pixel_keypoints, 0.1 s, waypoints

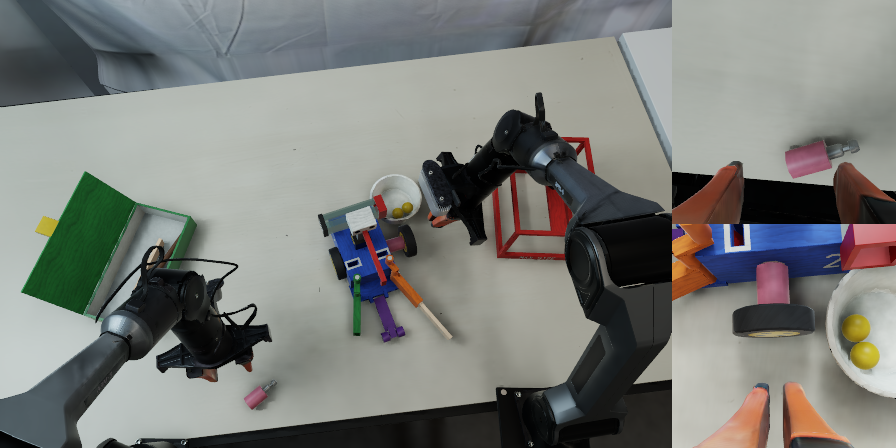R 170 -8 851, -38 50 78, -23 -86 45, 0. L -162 221 777, 15 63 76, 96 -28 4, 43. Camera 867, -4 -39 -92

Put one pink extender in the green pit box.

R643433500602500500598485500 L379672496420722495380724502
